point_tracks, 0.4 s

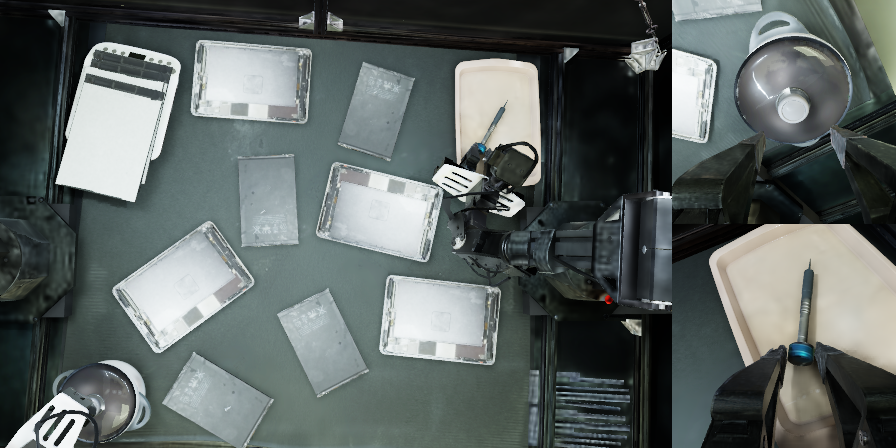R 256 -128 842, 26 -77 59, 90 41 14, 20. L -367 272 671, -6 6 100, -57 82 -8, 48. Camera 840, 6 -7 -100
0: (475.3, 201.3, 0.772)
1: (471.8, 146.0, 0.840)
2: (491.0, 155.8, 0.845)
10: (23.4, 453.5, 0.552)
11: (59.2, 438.7, 0.669)
12: (89.2, 397.5, 0.674)

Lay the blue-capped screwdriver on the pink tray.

0: (477.4, 204.2, 0.761)
1: (469.4, 146.3, 0.829)
2: (496.6, 159.9, 0.836)
10: (39.9, 443.8, 0.581)
11: (70.8, 430.6, 0.698)
12: (99.3, 392.1, 0.703)
